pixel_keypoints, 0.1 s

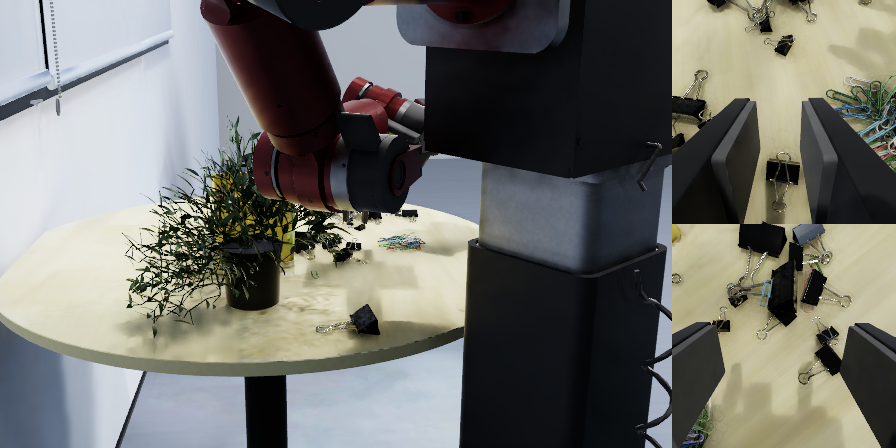R 115 -91 1470, -48 76 44, 54 -14 83, 60. L 32 -21 1337, 2 53 85, 99 9 -8, 20. Camera 411, 0 -96 -28

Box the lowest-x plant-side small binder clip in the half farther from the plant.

R600342500552426498576421501 L520419501530486501509482501
